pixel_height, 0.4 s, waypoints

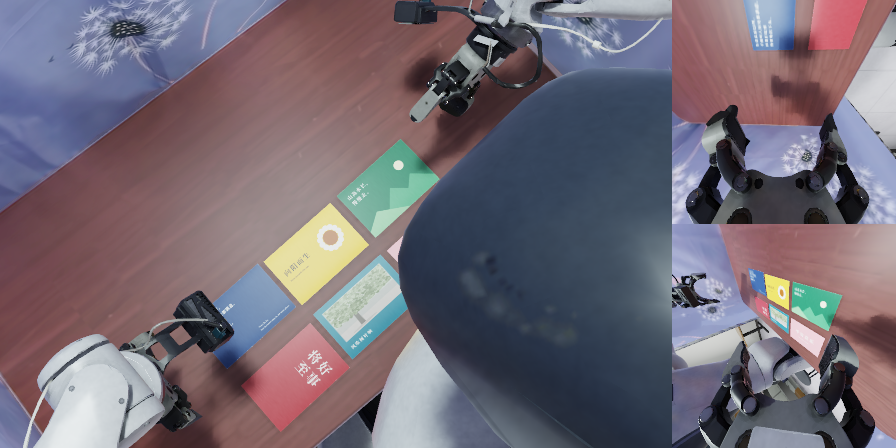R 129 910 325, -57 64 -52, 47 77 43, 102. L -218 894 -47, 0 100 0, 67 0 -74, 102. Camera 1064, 0 98 18, 100 0 0

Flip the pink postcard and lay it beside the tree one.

done
